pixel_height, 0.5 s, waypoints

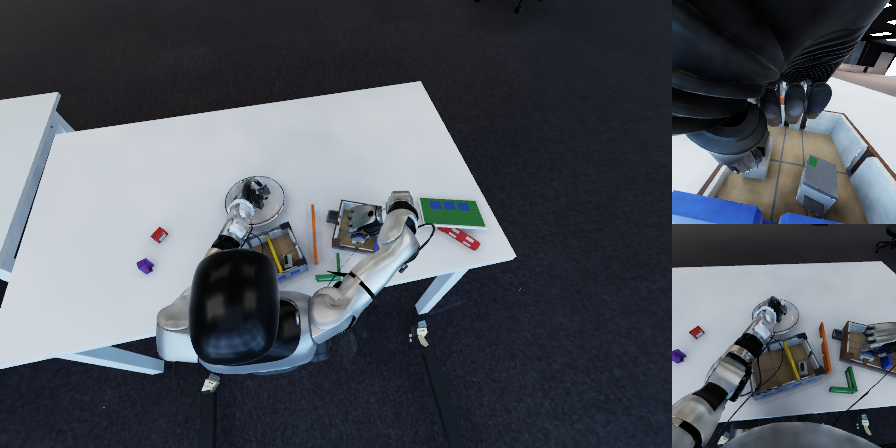R 63 792 417, 2 100 -1, 99 -2 -12, 21, tips -11 -81 132, -11 -114 131, 0 -81 80, 14 -82 76, 29 -85 72. L -229 799 582, 60 64 48, -56 -9 83, 32, tips -7 70 135, -10 115 132, 0 80 79, 14 84 74, 31 84 74. Camera 831, 0 87 50, 100 0 0

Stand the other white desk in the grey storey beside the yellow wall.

R359235041501501501479m500500500 L263191032500500500505t500500500i500500500m500500500r500500500
